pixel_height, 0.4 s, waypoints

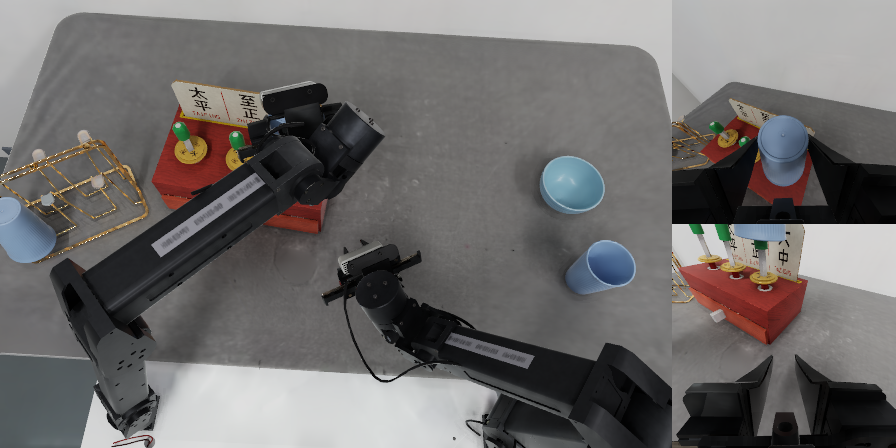R 53 784 276, -31 50 80, 92 -6 39, 30. L -55 599 421, -27 48 83, 95 1 31, 61. Camera 876, 2 92 38, 100 -2 0

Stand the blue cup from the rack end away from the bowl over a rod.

R356250092499500499501 L289121268502498500483
